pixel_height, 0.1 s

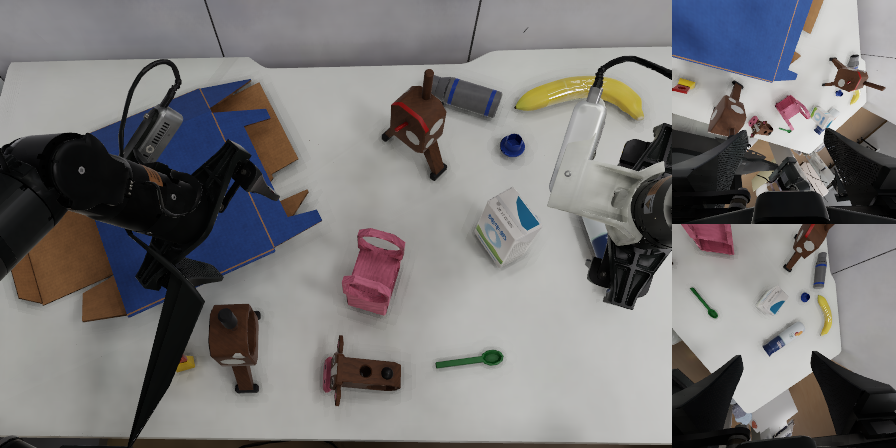R 241 597 255, -1 94 35, 32 -33 89, 86. L -138 622 263, 46 88 13, 60 -41 68, 100. Camera 851, -5 92 40, 100 5 0

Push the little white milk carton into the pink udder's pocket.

R598209245496487492499 L265228211487491496500
